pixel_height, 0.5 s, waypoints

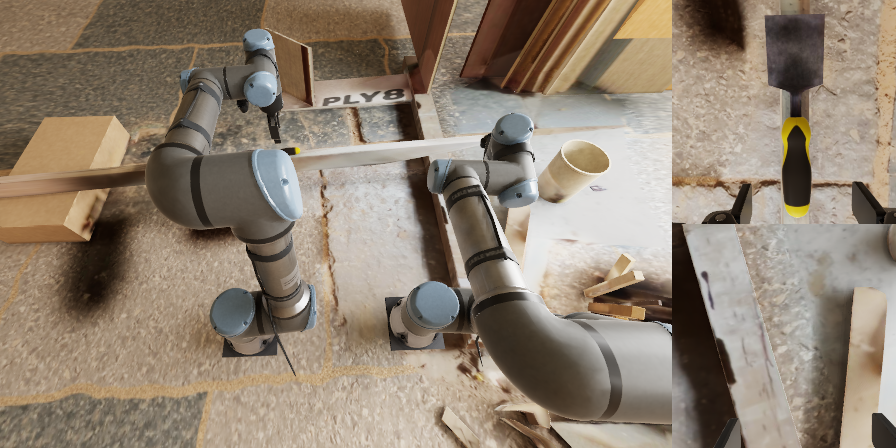R 465 766 550, 27 95 15, 95 -24 -23, 88. L -195 752 774, 0 100 0, -12 0 99, 69. Camera 1060, 0 87 49, 100 0 0

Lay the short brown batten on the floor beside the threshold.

R509223151474525483500 L277134309500500500501
